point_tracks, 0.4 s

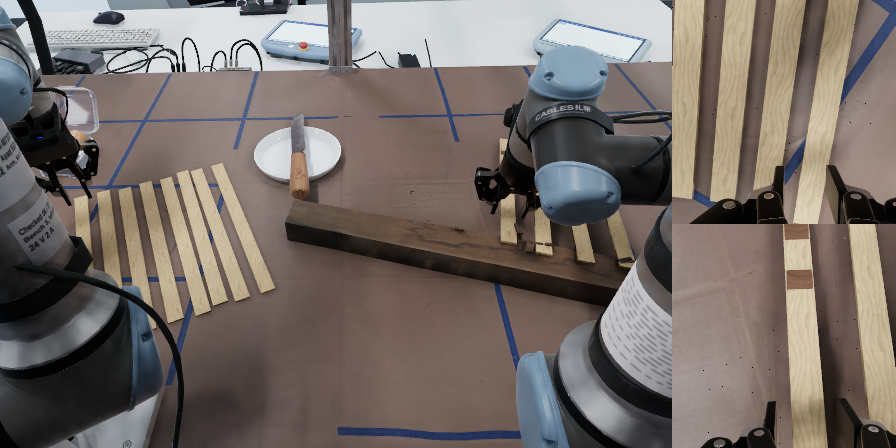R 295 -26 783, 11 46 88, 96 17 -21, 46. L -467 -53 827, 3 70 71, -85 39 -35, 30. Camera 601, -3 -70 -71
0: (526.9, 168.9, 0.677)
1: (489.0, 205.6, 0.790)
2: (529.0, 211.9, 0.776)
10: (45.3, 139.1, 0.741)
11: (62.3, 199.9, 0.818)
12: (91.7, 189.6, 0.835)

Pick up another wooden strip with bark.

0: (526.5, 171.0, 0.681)
1: (500.6, 209.1, 0.789)
2: (516.3, 211.6, 0.784)
10: (84.9, 106.5, 0.725)
11: (98.0, 177.4, 0.790)
12: (126.5, 156.7, 0.831)
